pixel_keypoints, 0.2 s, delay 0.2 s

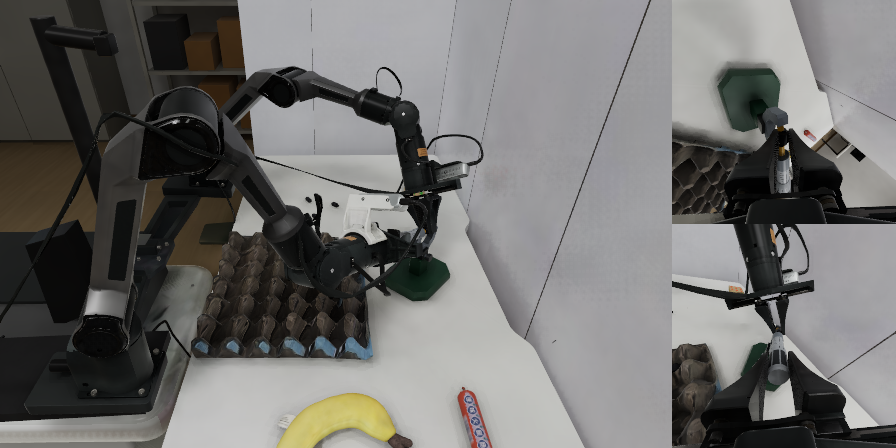R 111 26 764, 63 -15 76, 77 4 -64, 24. L 183 7 846, 20 98 1, 74 -15 -65, 11. Camera 598, 0 -83 -56

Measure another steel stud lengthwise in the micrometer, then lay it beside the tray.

R521541502557536493565510509 L578418501594505507585507498
